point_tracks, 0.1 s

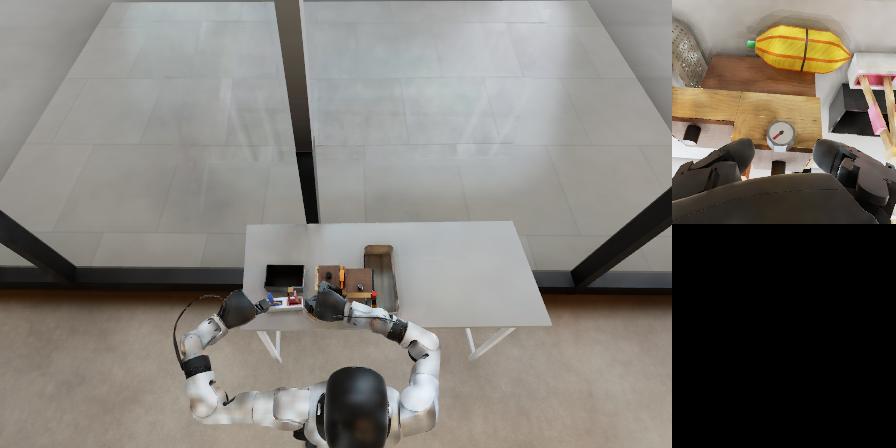R -25 215 1117, 2 -13 99, -100 8 3, 47, tips -23 71 125, -22 127 118, -53 60 56. L -229 255 1060, 14 26 96, 86 -51 1, 47, tips 4 55 129, 5 110 133, 42 40 58. Camera 1204, -1 -53 -85
0: (325.6, 311.4, 0.998)
1: (338.9, 296.1, 1.116)
2: (316.3, 297.8, 1.118)
3: (-0.023, 0.071, 0.125)
4: (-0.022, 0.127, 0.118)
5: (-0.053, 0.060, 0.056)
10: (237.4, 313.6, 0.945)
11: (264.4, 308.9, 1.060)
12: (243.8, 321.2, 1.060)
13: (0.004, 0.055, 0.129)
14: (0.005, 0.110, 0.133)
15: (0.042, 0.040, 0.058)

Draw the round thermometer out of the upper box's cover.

0: (326.4, 309.9, 1.003)
1: (339.2, 295.1, 1.121)
2: (317.7, 296.6, 1.123)
10: (237.4, 313.6, 0.945)
11: (264.0, 309.1, 1.060)
12: (244.3, 320.9, 1.060)
14: (0.005, 0.111, 0.133)
